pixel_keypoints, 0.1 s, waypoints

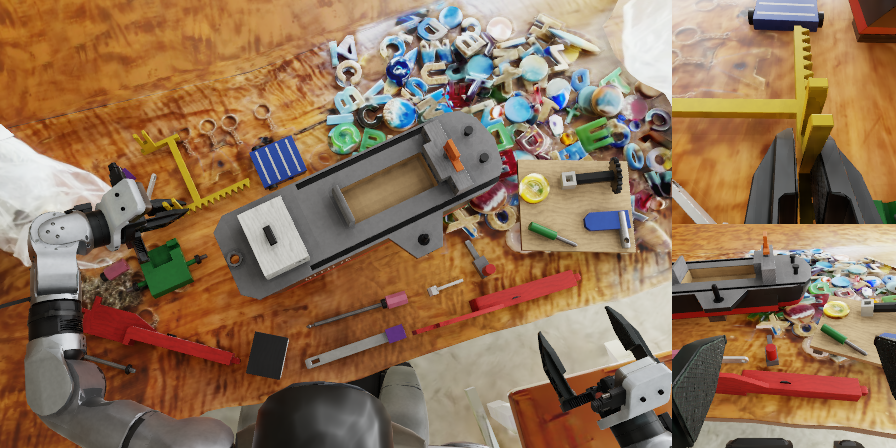R 279 121 685, -34 -83 45, 94 -33 11, 82. L -222 -23 845, 77 -24 58, 44 87 -21, 6. Camera 846, 0 -23 -97

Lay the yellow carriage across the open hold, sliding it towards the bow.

R797807500 L264493421358468426352449424
